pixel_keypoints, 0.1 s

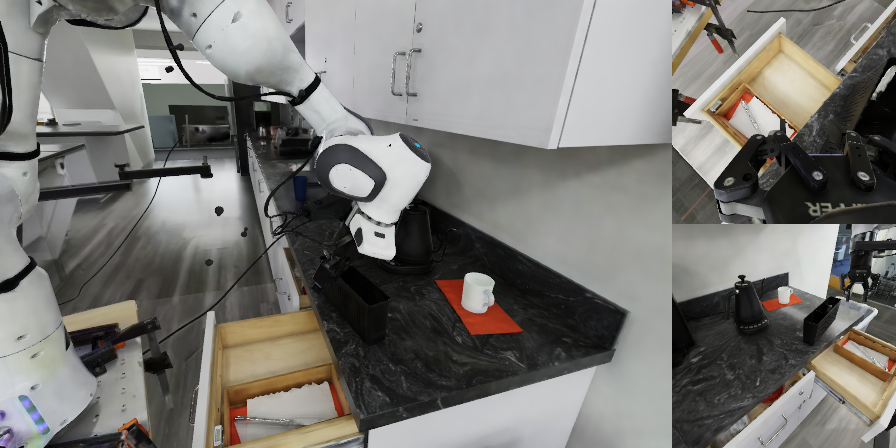R -21 126 700, -43 72 55, 53 -29 80, 59. Camera 525, 1 -93 -37

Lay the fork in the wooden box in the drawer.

R539508547496558568517536561
